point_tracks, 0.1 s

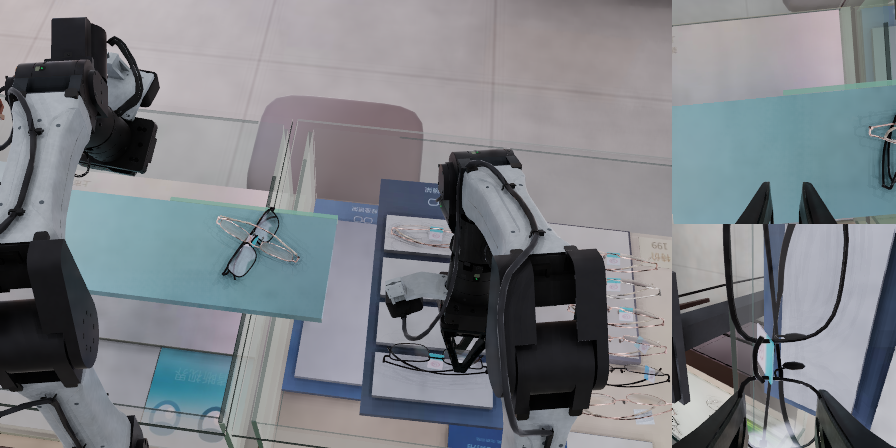R 154 164 953, -8 90 42, 5 -42 91, 36. L -265 -84 989, 8 20 98, 98 19 -12, 16. Camera 976, 0 -54 -84
0: (473.0, 271.1, 0.902)
1: (460.5, 367.5, 0.928)
2: (456.3, 342.0, 0.978)
10: (97.8, 130.3, 0.872)
11: (146.3, 162.0, 0.987)
12: (120.4, 157.2, 0.991)

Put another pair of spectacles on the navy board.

0: (472.4, 273.0, 0.903)
1: (460.0, 367.9, 0.932)
2: (456.2, 344.8, 0.977)
10: (97.8, 130.2, 0.872)
11: (146.4, 162.0, 0.987)
12: (120.3, 157.1, 0.991)
